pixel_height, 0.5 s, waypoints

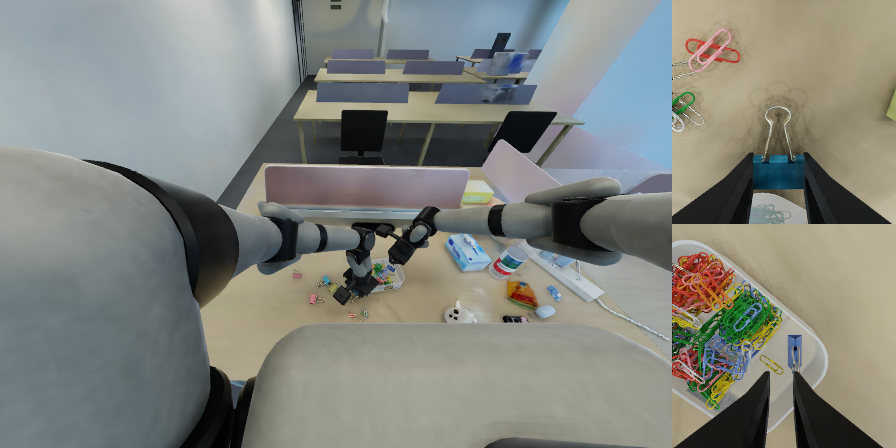R 211 612 423, -18 97 13, 67 3 75, 15. L 78 669 326, -5 100 -6, -72 0 70, 31. Base. Camera 689, 0 71 71, 100 0 0

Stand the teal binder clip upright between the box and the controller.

R406264139495531518501 L361288048488477492495 B500500500
